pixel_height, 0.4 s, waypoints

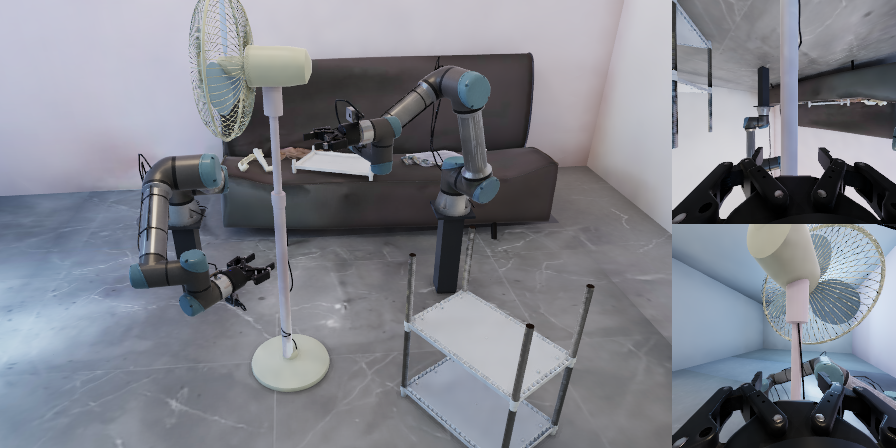R -96 617 1621, -91 0 -42, -42 0 91, 88. L -255 994 1522, 62 1 78, -78 0 62, 87. Camera 1205, -1 49 87, 100 2 0

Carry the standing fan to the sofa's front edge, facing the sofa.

R302142589500500500500 L264260212500500500500
